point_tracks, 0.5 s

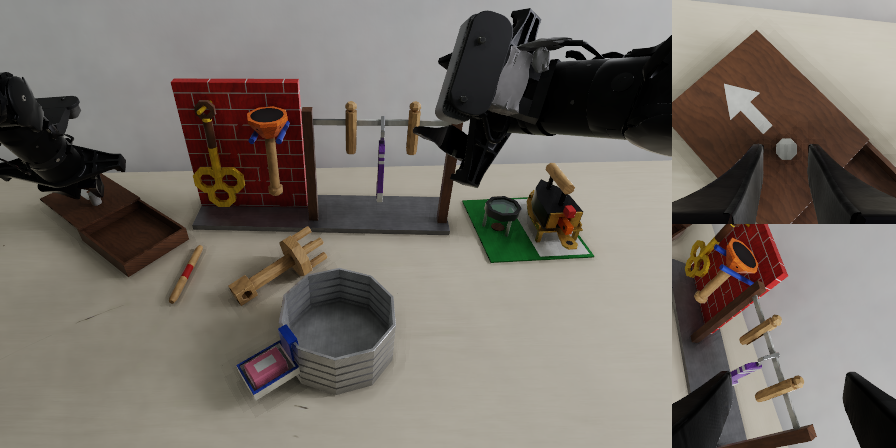R 109 -131 477, -54 -23 81, 34 -94 -4, 70. L -386 -55 706, -4 37 93, 99 -9 7, 28. Camera 452, -2 -78 -62
0: (543.9, 99.9, 0.380)
1: (424.9, 139.2, 0.479)
2: (455.3, 57.7, 0.475)
10: (43.3, 148.0, 0.594)
11: (102.7, 187.3, 0.708)
12: (70.7, 189.7, 0.704)

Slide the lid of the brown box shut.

0: (543.9, 99.6, 0.380)
1: (424.9, 139.3, 0.479)
2: (455.4, 57.3, 0.475)
10: (50.3, 154.9, 0.608)
11: (107.4, 192.4, 0.722)
12: (76.3, 194.8, 0.718)
